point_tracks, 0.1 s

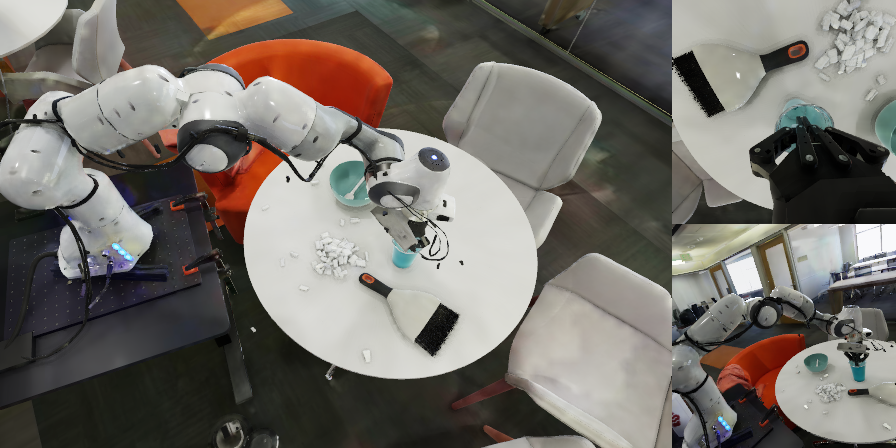R 196 55 1128, -3 57 82, -55 -69 46, 6. Camera 1062, 2 -56 -83
0: (414.1, 218.8, 1.029)
1: (408.9, 247.0, 1.122)
2: (403.1, 240.4, 1.134)

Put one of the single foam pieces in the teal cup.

0: (414.3, 219.2, 1.031)
1: (408.9, 246.1, 1.126)
2: (404.3, 241.0, 1.135)
